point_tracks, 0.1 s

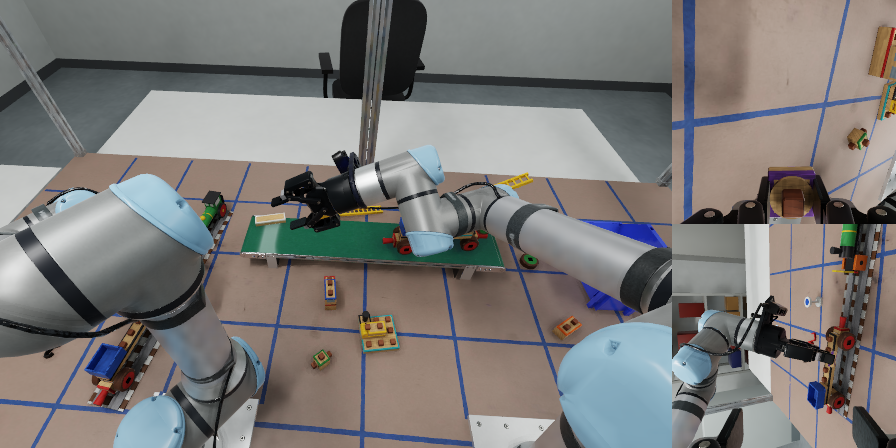R -109 -20 723, -91 29 29, 41 62 66, 73. L -383 161 857, 63 67 38, 77 -50 -40, 31. Camera 897, 1 -67 -74
0: (336.1, 196.0, 0.687)
1: (271.6, 199.4, 0.692)
2: (294.5, 228.0, 0.753)
10: (139.2, 258.3, 0.811)
11: (186.7, 284.9, 0.846)
12: (174.5, 293.6, 0.867)

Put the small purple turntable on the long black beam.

0: (336.2, 195.9, 0.687)
1: (271.7, 199.4, 0.692)
2: (294.6, 227.9, 0.753)
10: (129.5, 268.6, 0.809)
11: (165.6, 298.9, 0.878)
12: (159.4, 299.7, 0.884)
